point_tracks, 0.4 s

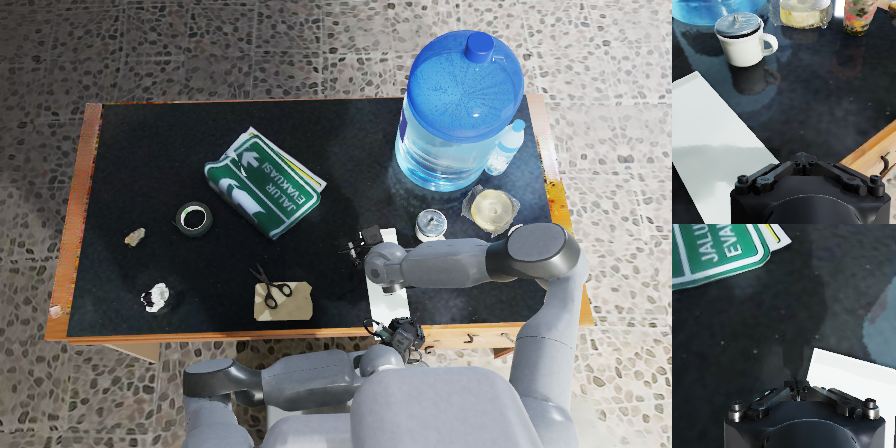R 59 66 1446, -19 -7 98, 91 -38 15, 0. L 210 233 1361, 40 -29 87, 83 52 -21, 0. Camera 1381, 0 -36 -93
0: (368.5, 253.5, 1.328)
1: (354.4, 249.6, 1.444)
2: (361.0, 246.8, 1.447)
10: (404.2, 337.2, 1.256)
11: (421.1, 317.3, 1.359)
12: (414.4, 312.9, 1.363)

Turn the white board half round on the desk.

10: (403.8, 338.8, 1.269)
11: (420.6, 319.1, 1.372)
12: (414.0, 314.7, 1.376)
